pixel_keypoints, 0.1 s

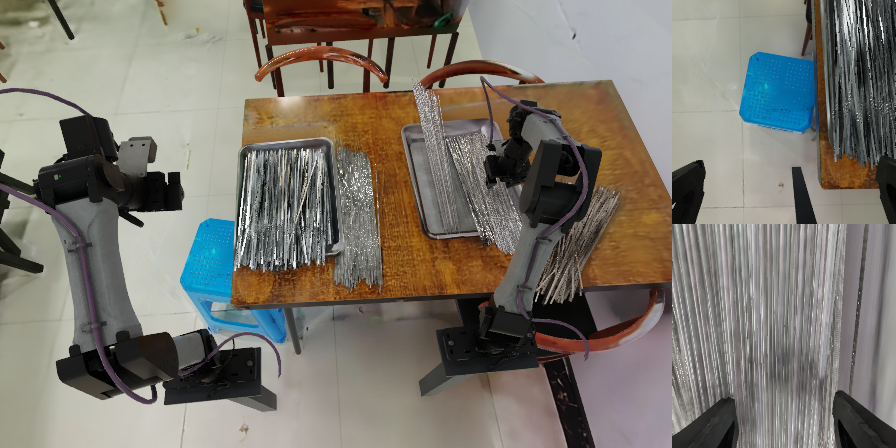R 434 -106 1071, 4 47 88, 100 -5 -2, 48. L -343 -54 760, -1 -1 100, 100 -6 1, 90. Camera 956, -2 -48 -88

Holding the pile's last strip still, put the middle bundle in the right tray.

R678399495647441496676439497 L288450500
